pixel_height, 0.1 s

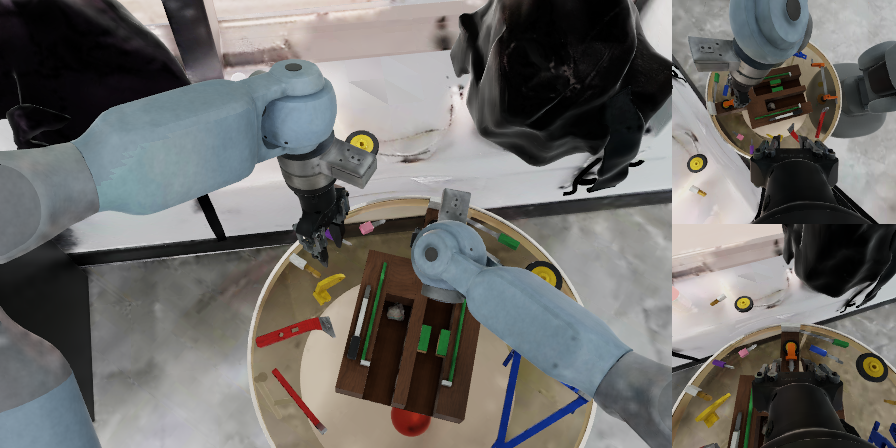R 175 1099 447, 8 90 43, 98 1 -20, 41. L -6 930 360, 13 97 -22, -50 -13 -85, 37. Camera 1232, 0 92 40, 100 0 0

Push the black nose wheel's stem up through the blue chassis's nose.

R436242127500500500501 L332253302500500500499
